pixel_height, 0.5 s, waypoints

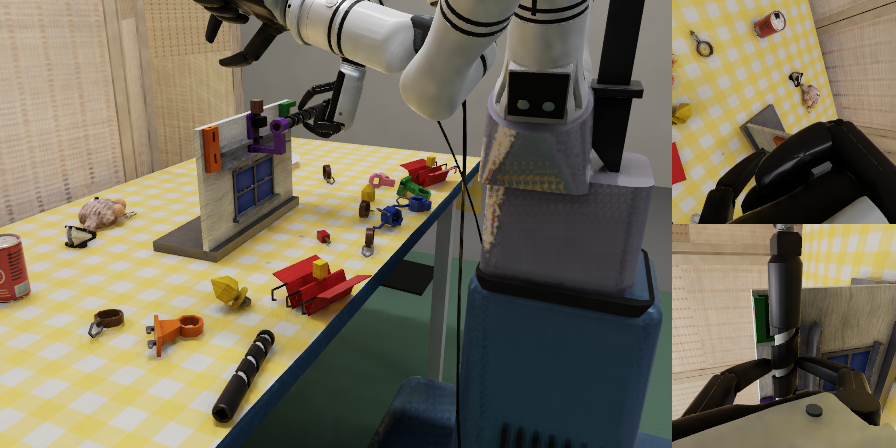R -61 196 1076, -89 28 35, 26 96 -10, 20, tips -7 78 132, -5 122 139, -14 89 85, -32 88 81, -51 93 79. L -142 54 726, -56 73 39, -47 -66 59, 28, tips 13 70 134, 16 121 140, 20 86 84, 37 87 77, 56 94 73. Camera 391, 0 35 93, 100 0 0

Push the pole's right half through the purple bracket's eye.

R298118195500500500480t500500500i500500500 L217050338500500500505t500501500i500499500
